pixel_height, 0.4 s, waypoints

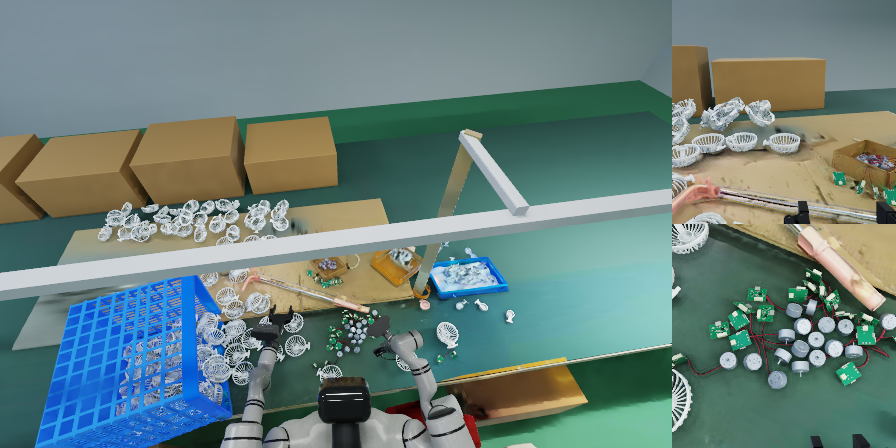R 144 1274 441, -18 95 27, 80 -2 60, 29. L -260 1223 593, 8 28 96, 100 1 -8, 62. Camera 1393, -2 75 66, 100 3 0

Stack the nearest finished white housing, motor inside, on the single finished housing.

R364369096485489489498
